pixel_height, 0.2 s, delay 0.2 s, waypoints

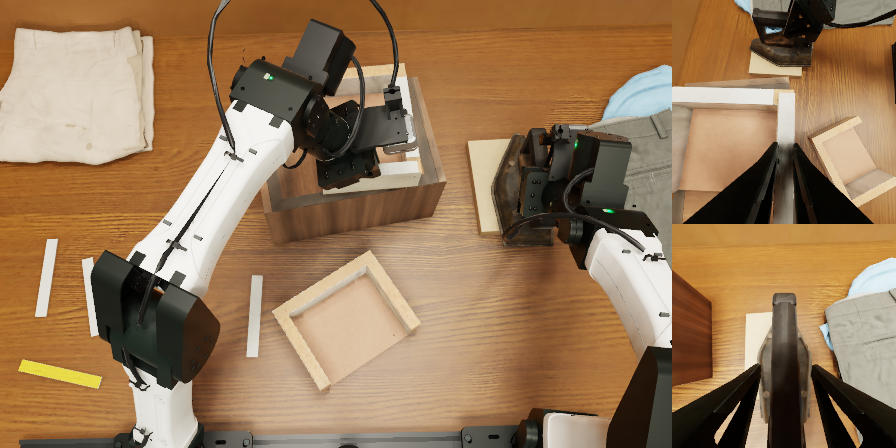R 309 790 363, 3 78 63, 100 0 -4, 55. L 44 696 341, 55 84 4, 9 -1 -100, 17. Camera 907, -1 94 35, 100 1 0

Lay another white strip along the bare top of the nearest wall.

R542181116500500500461 L372167211501501499519
